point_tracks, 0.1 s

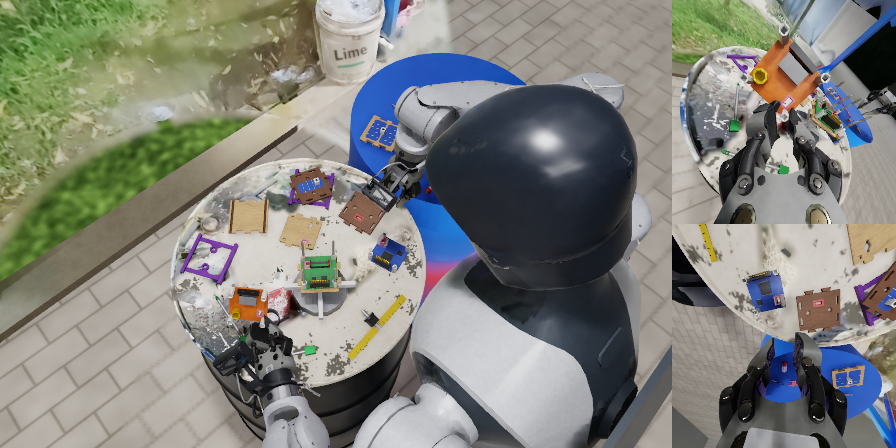R 131 -53 1274, -16 65 74, -72 -59 37, 26. L -142 199 1129, -30 -74 60, 77 -56 -31, 11. Camera 1192, 0 -52 -86
0: (408.2, 160.9, 1.185)
1: (402.3, 206.2, 1.265)
2: (386.9, 194.5, 1.282)
10: (278.9, 378.7, 1.057)
11: (270.0, 320.2, 1.125)
12: (258.8, 328.1, 1.134)

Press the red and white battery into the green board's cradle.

0: (424.4, 153.1, 1.223)
1: (421.9, 195.8, 1.308)
2: (404.5, 182.4, 1.328)
10: (278.9, 378.7, 1.057)
11: (268.0, 321.6, 1.126)
12: (260.6, 326.7, 1.133)
